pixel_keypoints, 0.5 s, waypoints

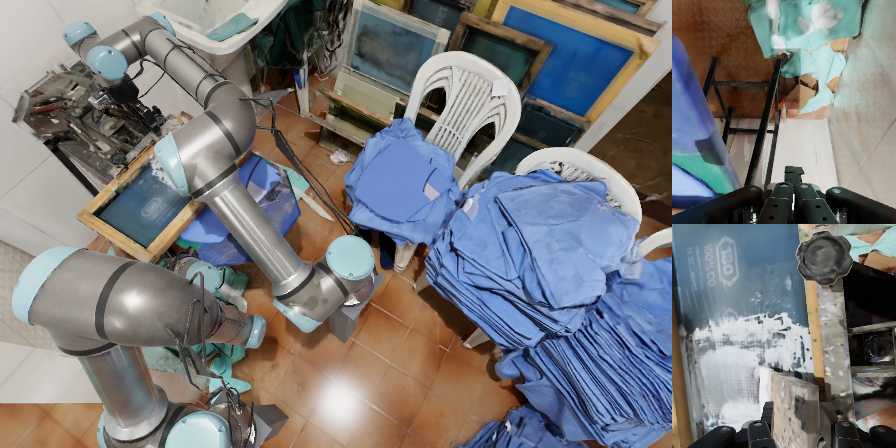R -578 -305 1190, 20 54 81, -76 -44 48, 41. L -492 114 1139, -60 -5 80, -53 77 -35, 0. Camera 1081, 0 -42 -91

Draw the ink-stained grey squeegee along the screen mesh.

R292309505323362502311352506 L347565505334561505338553505
